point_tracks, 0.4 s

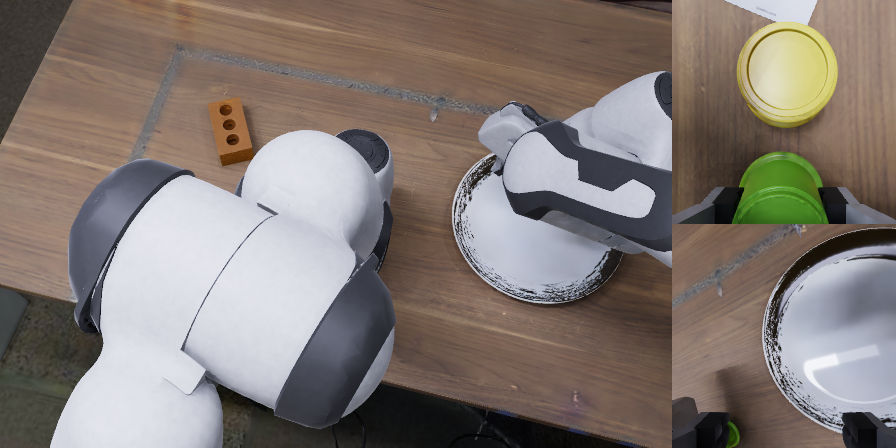R 248 -51 985, -33 25 91, 78 61 11, 64. L 25 30 1092, 0 39 92, 24 -89 38, 40. Camera 1042, 0 -40 -92
0: (579.7, 155.4, 0.875)
1: (499.2, 165.7, 0.980)
2: (546.6, 204.8, 0.989)
10: (355.1, 210.9, 0.981)
11: (357.7, 226.0, 1.103)
12: (348.2, 262.9, 1.080)

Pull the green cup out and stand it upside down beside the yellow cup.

0: (581.2, 152.4, 0.870)
1: (501.3, 162.8, 0.976)
2: (550.0, 203.2, 0.984)
10: (355.2, 210.5, 0.990)
11: (357.6, 226.8, 1.111)
12: (349.1, 261.6, 1.089)
